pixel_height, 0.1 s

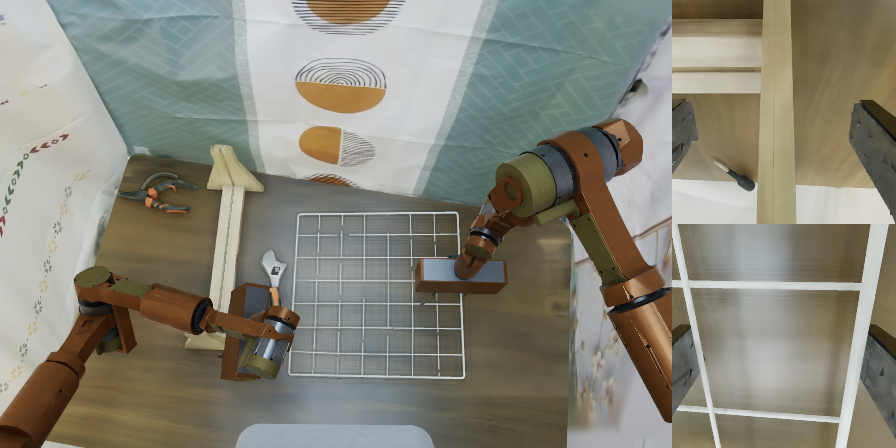R 231 1163 285, 1 100 0, 100 -1 -3, 52. L -206 1105 177, -46 89 3, -6 0 -100, 52. Camera 1206, 0 94 35, 100 0 0

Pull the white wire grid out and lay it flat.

R451295034501499502459 L226340101500500500501
